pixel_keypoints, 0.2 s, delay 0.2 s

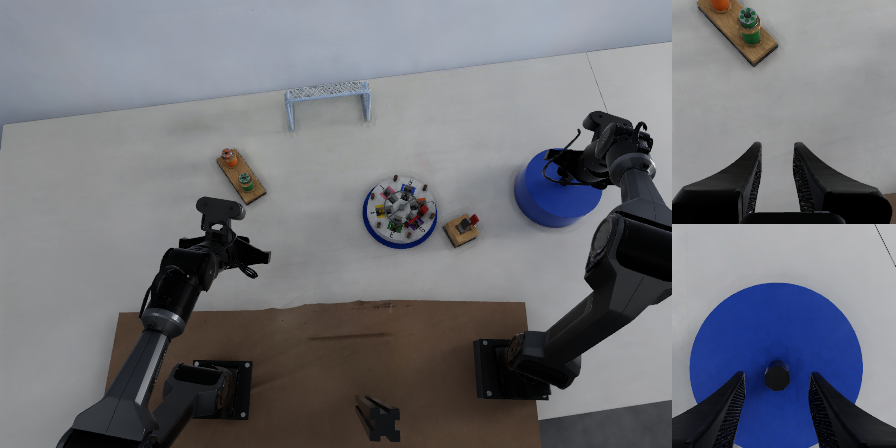R 499 -105 955, 13 5 99, 92 36 -14, 44. L -193 38 888, 9 -12 99, 98 16 -7, 24. Camera 991, -1 -33 -95

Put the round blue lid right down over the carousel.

R756414521716420519749437518 L380546500413532500390527500
